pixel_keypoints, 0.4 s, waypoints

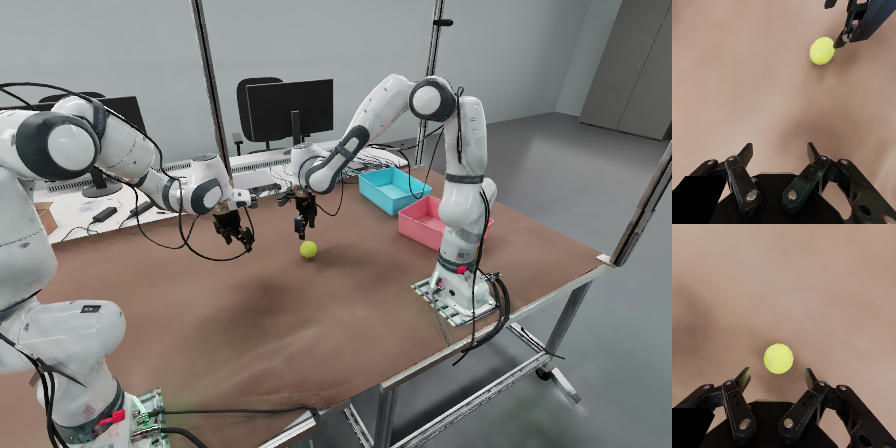R -110 36 1309, 0 85 52, 34 -49 80, 85. L -331 81 1159, 10 75 66, 87 26 -43, 85. Camera 822, 0 -85 -52

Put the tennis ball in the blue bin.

R472494524468542527478524518 L394496500417543498392527502
